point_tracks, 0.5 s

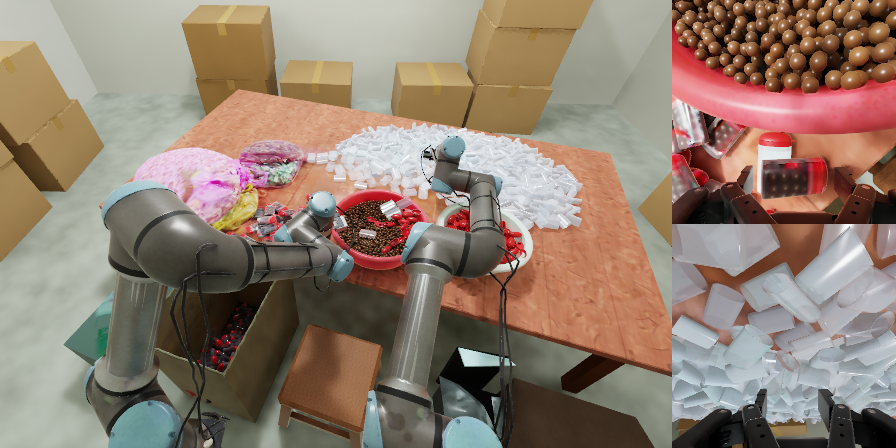R 427 -275 1423, 12 -6 99, -99 -12 11, 54. L -66 96 1180, -10 50 86, 37 82 -43, 81. Camera 952, 0 -69 -73
0: (442.9, 154.9, 1.304)
1: (446.4, 159.7, 1.419)
2: (428.4, 157.9, 1.427)
10: (319.1, 235.5, 1.077)
11: (322.2, 264.1, 1.158)
12: (312.2, 239.3, 1.202)

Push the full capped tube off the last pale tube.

0: (442.9, 154.9, 1.304)
1: (446.4, 159.7, 1.419)
2: (428.3, 157.9, 1.427)
10: (318.5, 237.0, 1.083)
11: (318.8, 258.4, 1.177)
12: (314.3, 247.1, 1.196)
